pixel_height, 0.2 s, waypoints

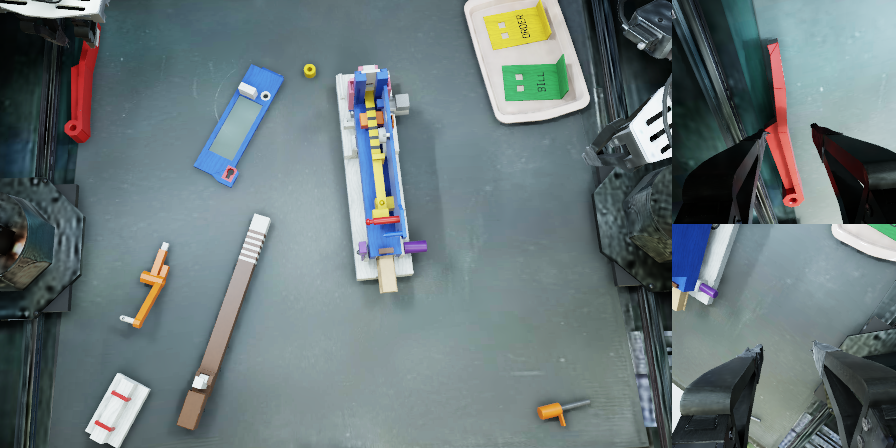R 297 653 252, -41 91 9, 79 31 53, 35. L -384 804 479, 1 100 4, 99 -1 -11, 32. Camera 874, -1 97 24, 100 1 0

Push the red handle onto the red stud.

R603148220501500500499 L078051053498500501500
